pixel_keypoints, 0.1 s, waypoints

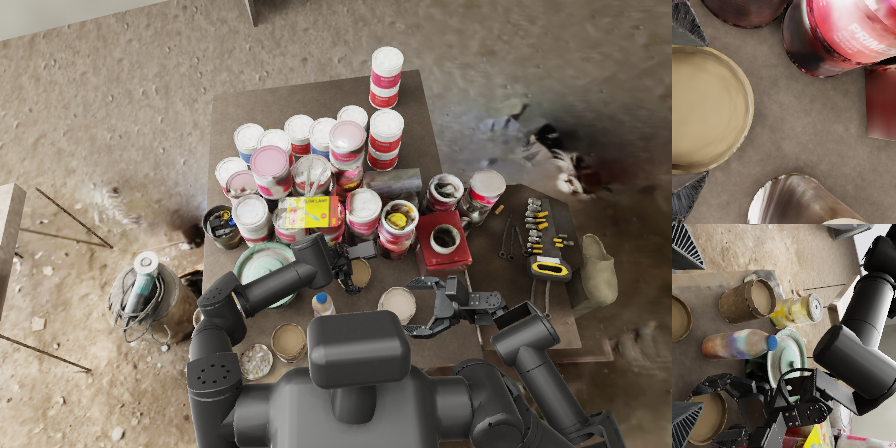R 159 206 1181, -85 8 52, 23 -83 50, 108. L 66 161 1457, 40 34 85, 15 90 -42, 104. Camera 1443, -2 -43 -90

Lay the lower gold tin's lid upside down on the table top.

R606621497558658502566584501 L506565516523603518519557512
